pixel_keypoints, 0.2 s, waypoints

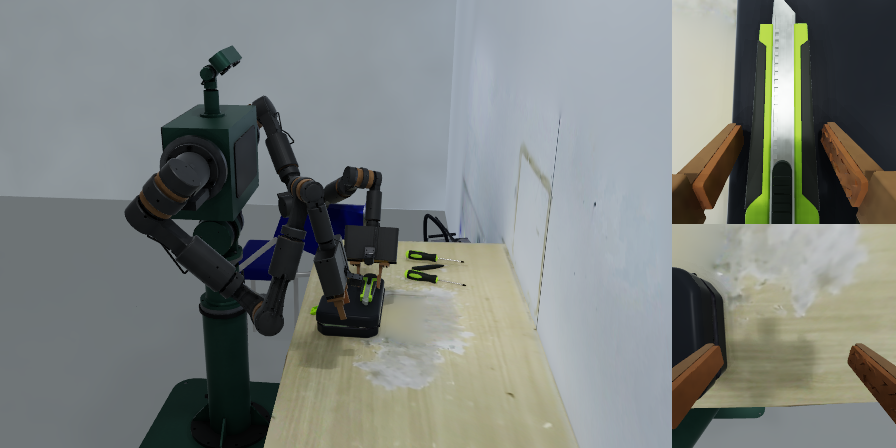R 18 187 1566, 25 92 31, -11 34 -93, 71. L 86 155 1810, -7 98 -17, -99 -5 11, 44. Camera 848, 0 -94 -34

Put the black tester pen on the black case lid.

R495550502510607504506636500 L536510498522575498544578499
